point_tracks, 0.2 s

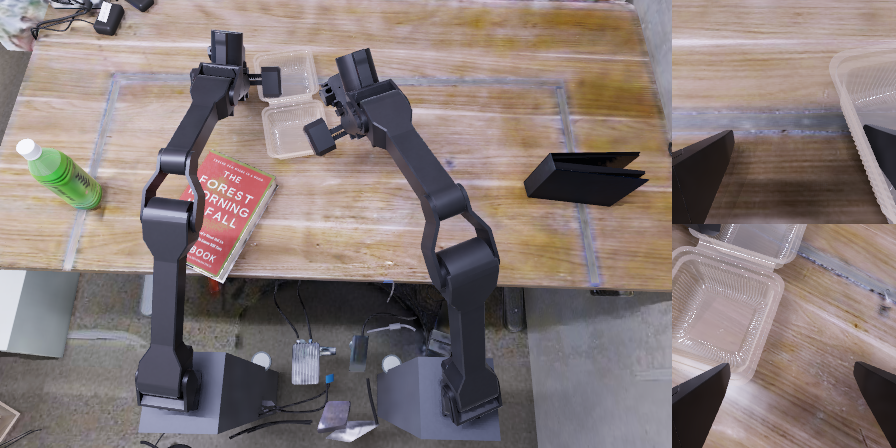R 18 -203 905, -22 -17 96, 87 -47 12, 85. L -208 -324 1024, -1 -40 92, 100 -2 0, 86. Camera 882, 0 -35 -94
0: (361.9, 118.9, 0.790)
1: (322.1, 133.7, 0.899)
2: (368.1, 110.3, 0.912)
10: (232.6, 86.1, 0.913)
11: (266.9, 79.1, 1.024)
12: (219.7, 80.0, 1.023)

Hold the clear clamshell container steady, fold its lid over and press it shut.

0: (361.9, 119.0, 0.790)
1: (322.0, 133.9, 0.899)
2: (368.2, 110.3, 0.912)
10: (224.7, 89.4, 0.907)
11: (256.5, 84.9, 1.023)
12: (209.2, 90.3, 1.019)
